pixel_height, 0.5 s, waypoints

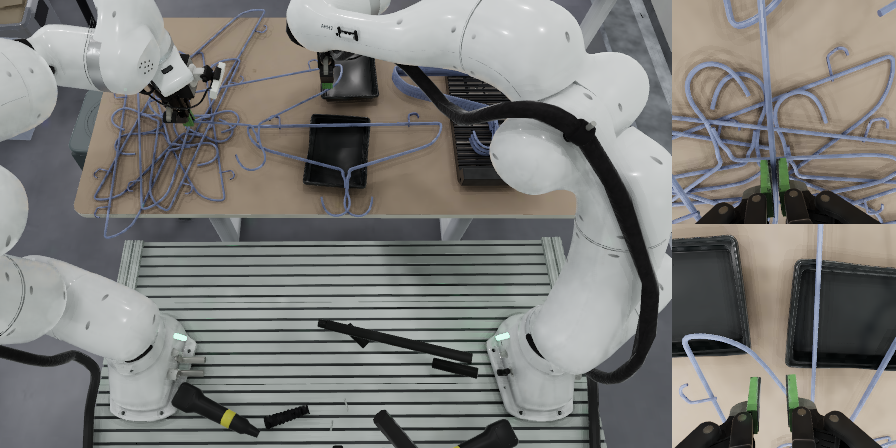R -22 810 721, 1 100 0, 1 0 -100, 19. L -328 851 644, 4 100 0, -7 1 -100, 4. Camera 945, 0 91 42, 100 0 0

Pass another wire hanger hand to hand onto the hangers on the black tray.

R327078135500500500501 L200119096500519499496
